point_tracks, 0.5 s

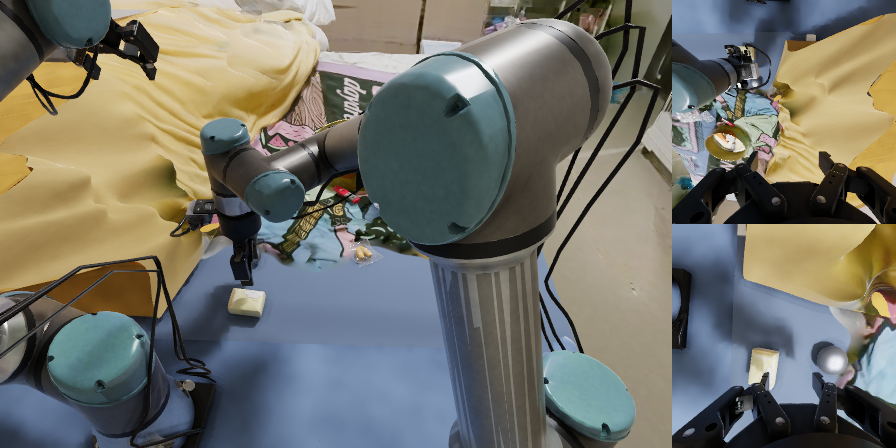R -173 90 900, 0 74 68, 0 -68 74, 66. L -338 -239 720, 5 32 95, -100 -3 7, 88. Camera 735, 0 -73 -68
0: (241.3, 225.2, 0.819)
1: (247.0, 285.6, 0.868)
2: (252.9, 253.5, 0.931)
10: (81.9, 18.9, 0.607)
11: (93.8, 74.9, 0.724)
12: (158.4, 75.4, 0.717)

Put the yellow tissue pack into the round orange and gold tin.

0: (237.8, 247.1, 0.787)
1: (241.4, 308.4, 0.837)
2: (252.6, 273.7, 0.900)
